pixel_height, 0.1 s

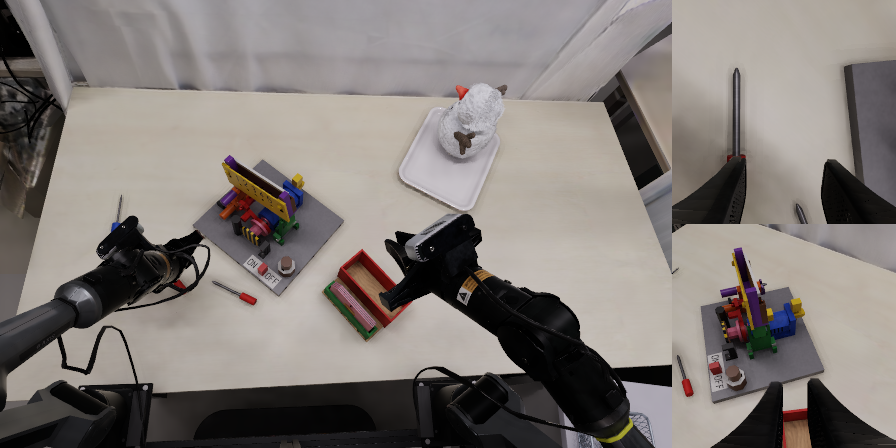R 147 543 220, -47 60 65, 80 -2 60, 13. L -224 773 256, -3 92 39, 72 -25 65, 40. Camera 859, 10 91 41, 99 -11 0

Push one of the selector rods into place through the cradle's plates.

R410253312503505503499 L175272073490500504499
